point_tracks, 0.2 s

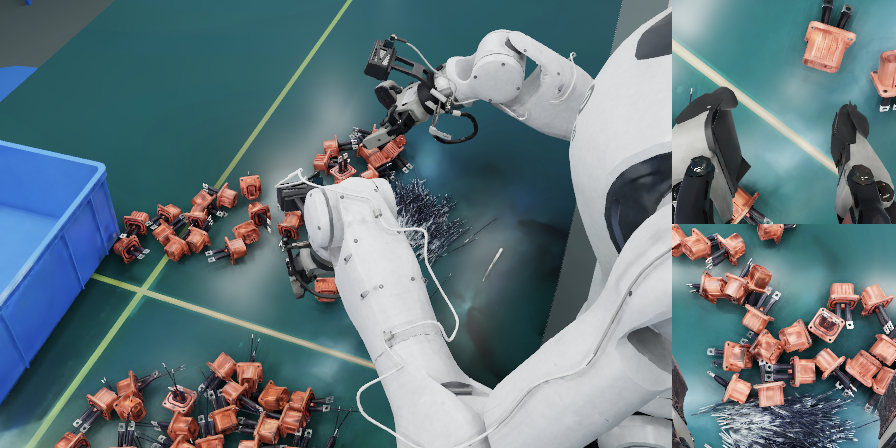R 57 -170 1290, -79 28 55, 23 -69 69, 120. L -30 82 1162, -20 38 90, 95 -16 27, 54. Camera 1001, 0 -70 -72
0: (430.7, 97.1, 1.225)
1: (361.4, 149.2, 1.242)
2: (377.8, 99.5, 1.339)
10: (331.3, 250.3, 1.053)
11: (339.2, 273.4, 1.172)
12: (293.1, 282.2, 1.152)

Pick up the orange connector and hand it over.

10: (332.1, 242.3, 1.077)
11: (343.8, 270.2, 1.192)
12: (298.2, 276.1, 1.176)
